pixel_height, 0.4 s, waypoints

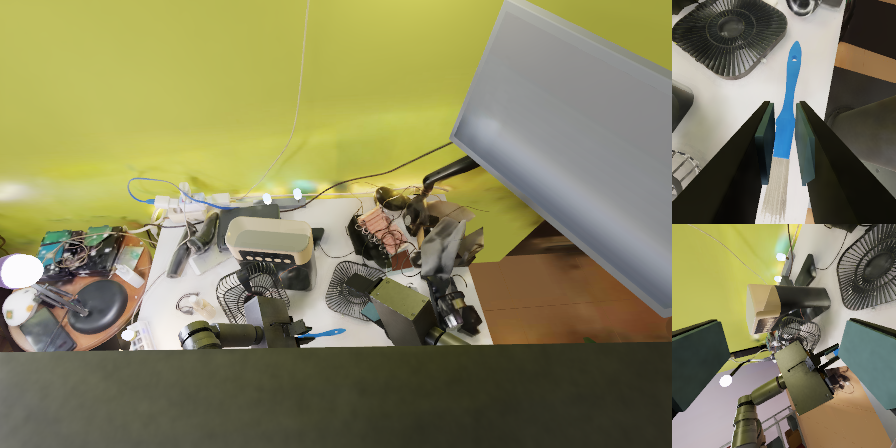R 46 582 202, -65 47 60, 35 88 -31, 82. L -77 772 175, 57 80 18, 32 -2 -95, 15. Base. Camera 836, -1 85 53, 100 1 0

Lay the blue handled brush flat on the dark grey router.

R363297254 L302318129488516500485 B500500500
